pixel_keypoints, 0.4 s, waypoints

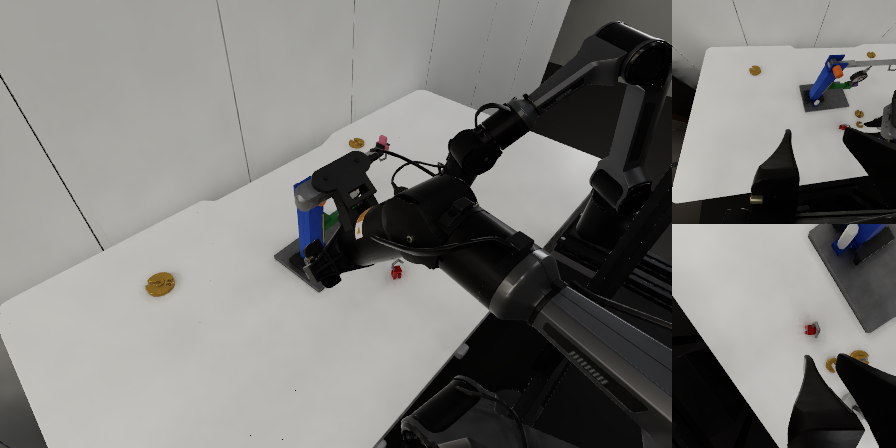R 165 42 808, -28 73 63, -25 -69 68, 29. L -2 34 535, -40 20 89, 76 -48 45, 68. Camera 686, 0 -72 -69

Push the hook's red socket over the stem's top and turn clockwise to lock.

R588475516576558517566529522 L543514500524513502471566498
